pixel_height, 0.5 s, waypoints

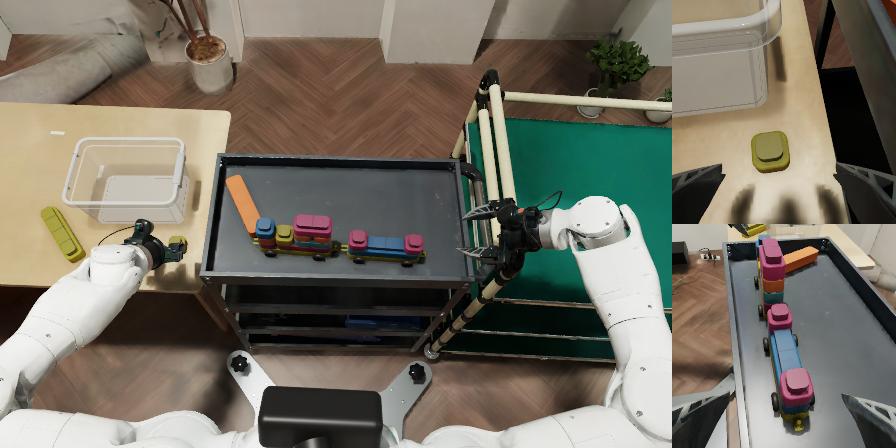R 301 904 438, -76 61 22, 25 -4 97, 67. L -386 1065 480, 8 79 60, 99 -1 -12, 67. Camera 1199, 2 89 45, 100 -3 0

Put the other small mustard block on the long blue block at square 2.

R466235295500500500501 L174244047486483502501
